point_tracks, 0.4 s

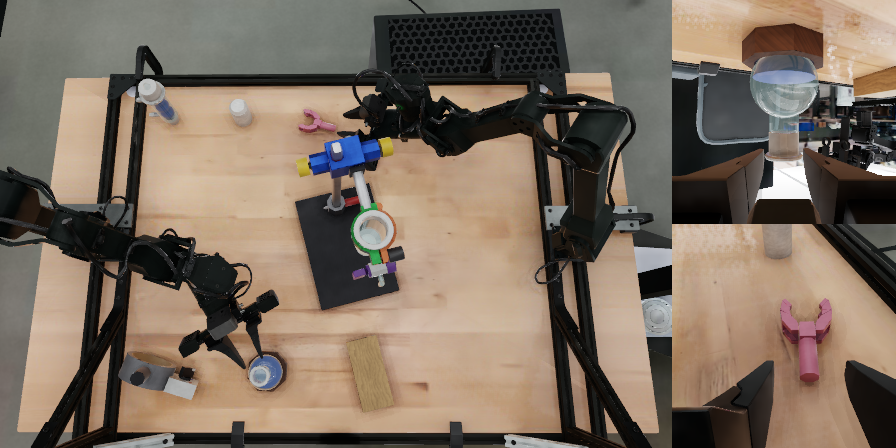R 20 -204 965, -83 -11 55, 26 -94 22, 37. L -149 234 819, 46 88 15, 87 -48 10, 28. Camera 949, -1 -21 -98
0: (398.4, 124.6, 0.900)
1: (342.3, 137.4, 0.959)
2: (349.4, 112.8, 0.971)
10: (216.7, 299.2, 0.801)
11: (263.0, 350.6, 0.821)
12: (238.7, 364.5, 0.816)

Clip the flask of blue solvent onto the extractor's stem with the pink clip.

0: (395.8, 123.6, 0.906)
1: (340.2, 136.0, 0.966)
2: (347.4, 111.3, 0.977)
10: (216.7, 299.2, 0.801)
11: (263.3, 350.5, 0.821)
12: (238.4, 364.6, 0.816)
